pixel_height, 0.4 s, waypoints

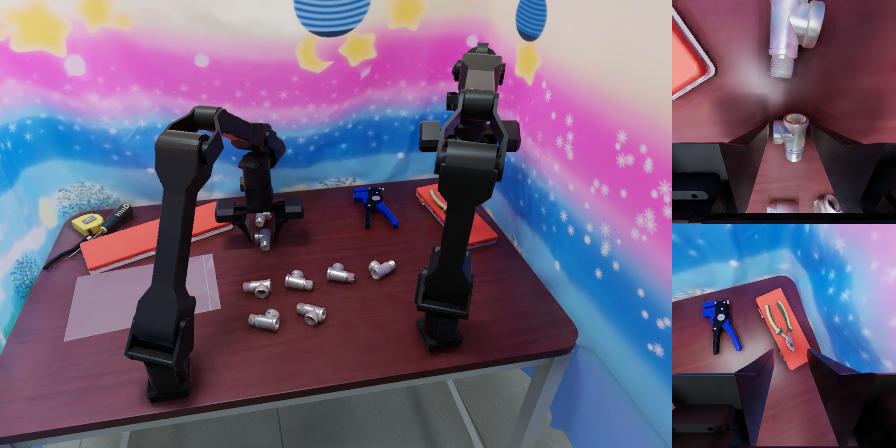R 265 474 907, 13 88 46, 99 -7 -14, 37. L -164 661 885, 0 100 -3, 100 1 10, 48. Camera 676, 0 58 82, 100 0 0

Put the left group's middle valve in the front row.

R465157202500500500501 L263237014500500500459
